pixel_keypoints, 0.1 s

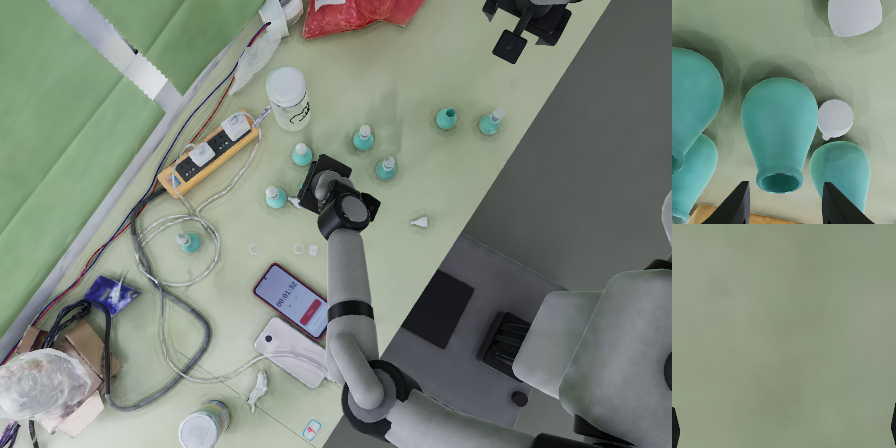R 321 -350 1020, 1 12 99, -88 -47 6, 89. L -49 -69 1104, -35 -3 94, -39 91 -12, 30. Camera 1157, 0 -12 -99

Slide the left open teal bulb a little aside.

R702156500 L495443510469465509480426510
